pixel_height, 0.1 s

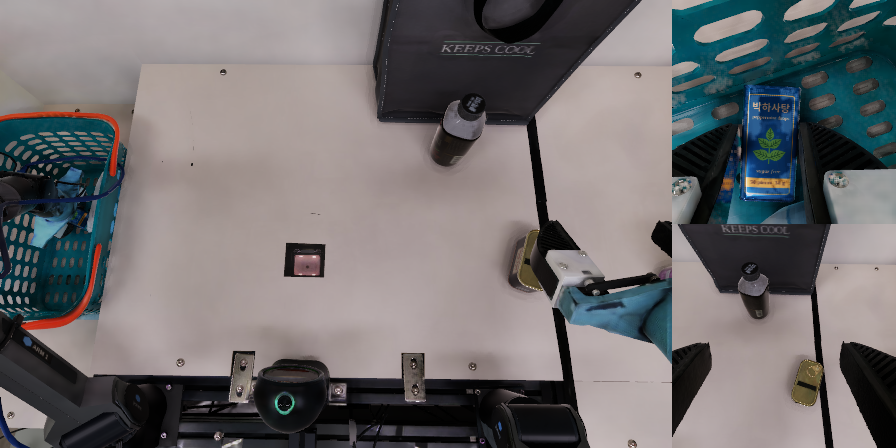R 261 375 95, 1 65 76, 100 -2 0, 94. L -573 816 255, -32 94 14, 33 -3 94, 40. Camera 840, -1 96 28, 100 1 0

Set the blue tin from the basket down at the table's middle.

L073214024500500500460
